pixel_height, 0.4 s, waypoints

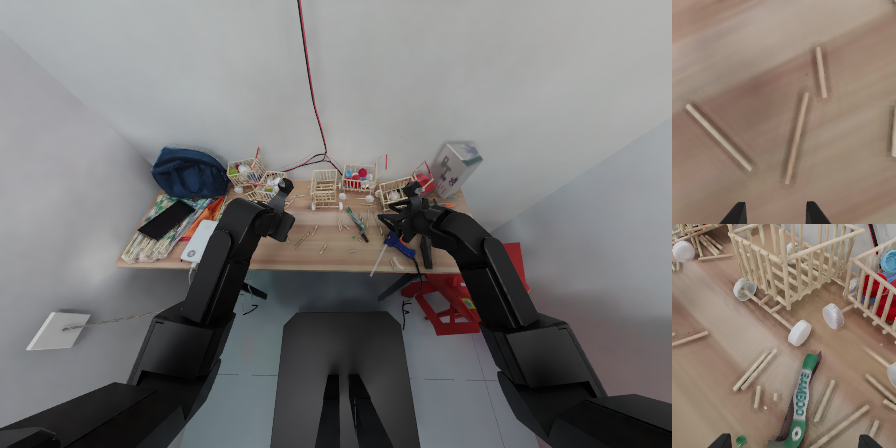R 137 429 279, -62 50 61, 70 -1 72, 46. L -142 458 259, 16 90 41, 90 4 -44, 22. Base. Camera 608, 0 87 49, 100 0 0

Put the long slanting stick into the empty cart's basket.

R387212178500500500499 L302234061467524516499 B500500500
